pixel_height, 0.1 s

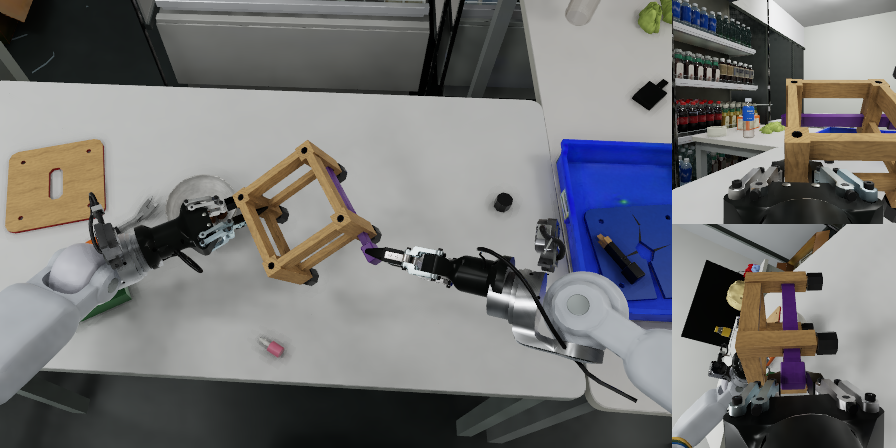R 58 727 322, -87 34 37, 43 88 20, 28. L -123 765 427, 91 2 42, 42 1 -91, 24. Camera 896, 0 89 45, 100 0 0

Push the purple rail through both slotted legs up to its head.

R375251169500500500472 L259203131500500500476
